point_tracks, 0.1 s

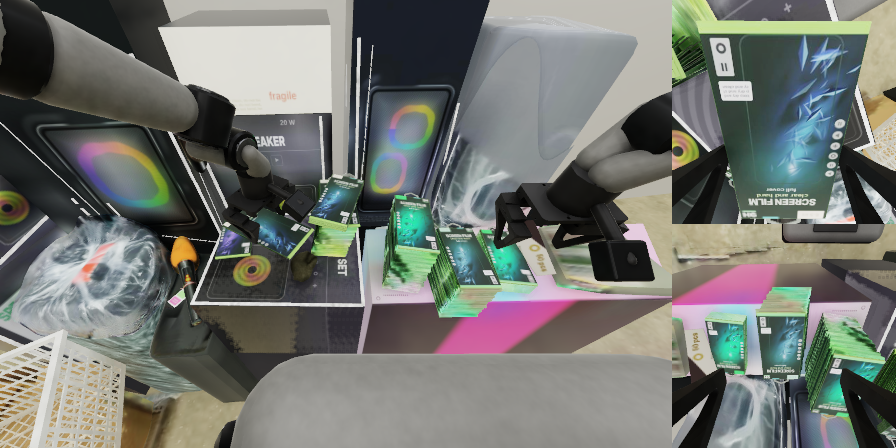R 296 26 392, 0 62 78, -100 0 0, 89. L -141 2 526, -2 70 72, -48 62 -62, 85. Base. Camera 520, 0 -70 -72
0: (590.3, 182.5, 0.298)
1: (565.0, 241.2, 0.392)
2: (493.9, 241.5, 0.392)
10: (255.2, 176.1, 0.440)
11: (249.9, 241.9, 0.493)
12: (282.9, 209.6, 0.558)
base: (0.000, 0.000, 0.000)

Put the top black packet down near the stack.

0: (590.4, 182.3, 0.298)
1: (565.1, 241.1, 0.392)
2: (494.0, 241.3, 0.392)
10: (240.6, 196.1, 0.449)
11: (243.2, 258.1, 0.503)
12: (265.2, 224.7, 0.567)
